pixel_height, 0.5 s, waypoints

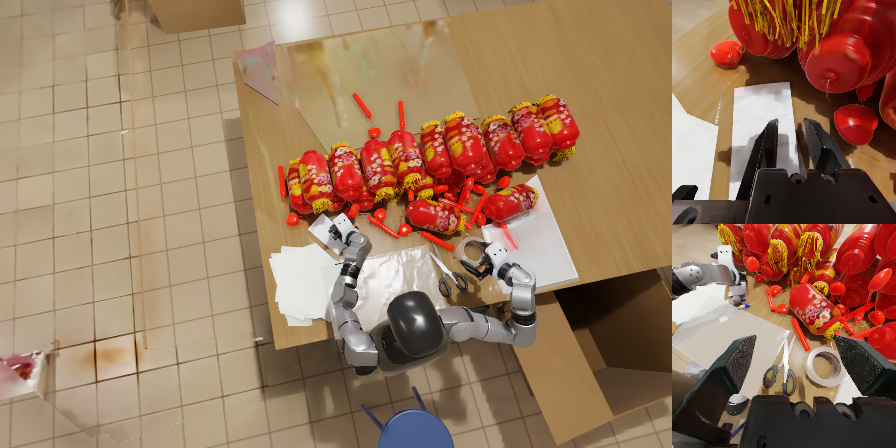R 417 1112 254, -52 60 60, 77 4 63, 82. L 5 1318 408, -50 64 58, 76 0 65, 28. Camera 1346, 0 95 30, 100 0 0

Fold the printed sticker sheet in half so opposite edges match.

R472253234 L326236093502509502501
